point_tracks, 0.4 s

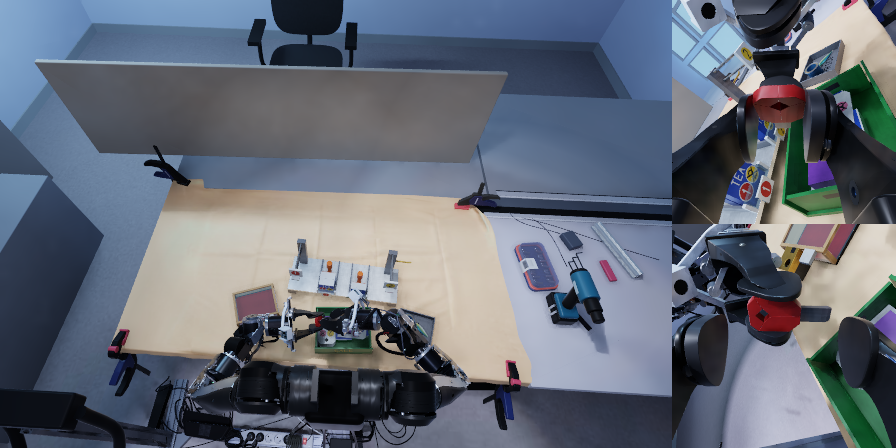R -21 283 1125, -92 5 38, 37 -8 92, 75. L -50 288 1132, 100 -7 -1, 7 100 6, 29. Camera 1255, 1 -55 -83
0: (367.5, 321.2, 1.080)
1: (322.4, 324.5, 1.081)
2: (334.9, 314.4, 1.169)
10: (279.5, 323.0, 1.133)
11: (320.0, 328.4, 1.133)
12: (318.8, 312.2, 1.130)

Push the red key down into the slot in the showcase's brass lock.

0: (400.8, 327.8, 1.051)
1: (355.1, 329.2, 1.080)
2: (370.8, 313.3, 1.156)
10: (270.0, 333.5, 1.125)
11: (310.5, 326.6, 1.138)
12: (306.7, 314.3, 1.139)
